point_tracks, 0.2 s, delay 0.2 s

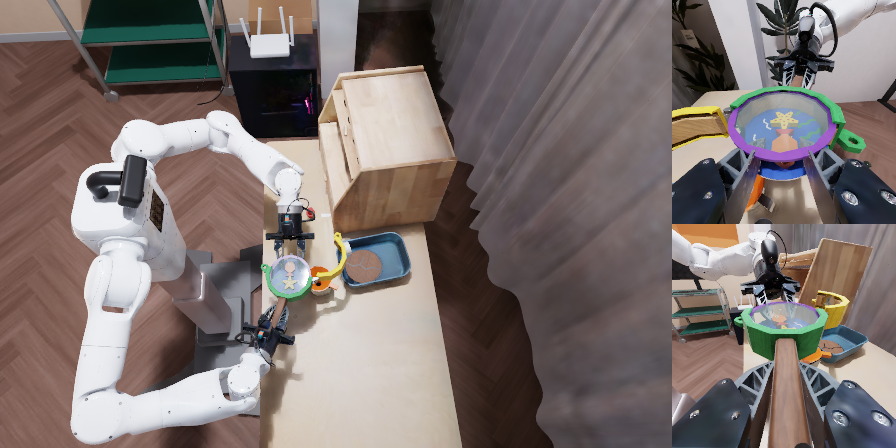R -163 252 1254, 23 -63 74, 97 23 -10, 24. L -140 125 1309, 0 100 3, -100 0 1, 40. Camera 1431, 1 -46 -89
0: (265.8, 345.0, 1.165)
1: (272.9, 308.5, 1.256)
2: (287.3, 312.2, 1.252)
10: (290.0, 225.6, 1.306)
11: (280.2, 264.9, 1.310)
12: (299.7, 265.0, 1.309)

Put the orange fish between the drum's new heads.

0: (265.7, 345.1, 1.166)
1: (276.8, 309.5, 1.255)
2: (283.4, 311.2, 1.253)
10: (290.4, 221.9, 1.311)
11: (280.2, 261.2, 1.314)
12: (300.4, 261.3, 1.313)
